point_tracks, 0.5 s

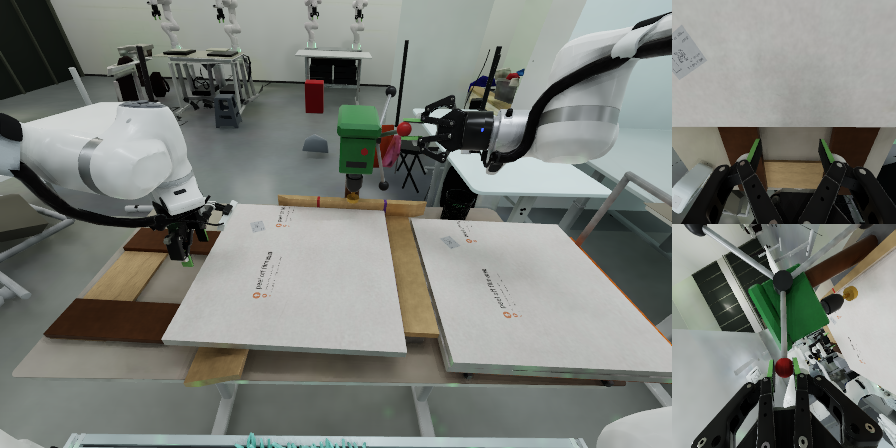R 154 -205 619, -93 -13 34, -4 97 26, 33. L -340 70 688, -3 79 62, -3 62 -79, 82. Camera 576, 3 -79 -62
0: (467.0, 130.9, 0.578)
1: (408.3, 116.9, 0.612)
2: (405.7, 142.3, 0.626)
10: (180.3, 212.9, 0.614)
11: (185.9, 268.8, 0.647)
12: (203.7, 239.3, 0.728)

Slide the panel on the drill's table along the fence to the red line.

0: (466.3, 131.0, 0.580)
1: (407.1, 124.9, 0.619)
2: (406.1, 134.5, 0.624)
10: (193.9, 219.2, 0.624)
11: (198.8, 273.9, 0.658)
12: (215.0, 244.3, 0.738)
